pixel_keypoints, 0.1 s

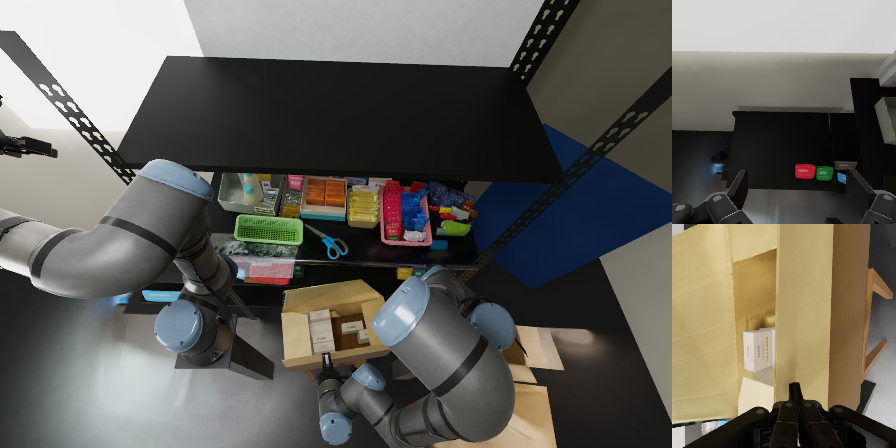R -32 459 1049, -11 -12 99, 11 99 13, 0. L -758 -178 786, -1 3 100, 100 1 1, 88. Camera 1015, 2 -51 -86

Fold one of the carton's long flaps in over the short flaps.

R493720513489687513490696512
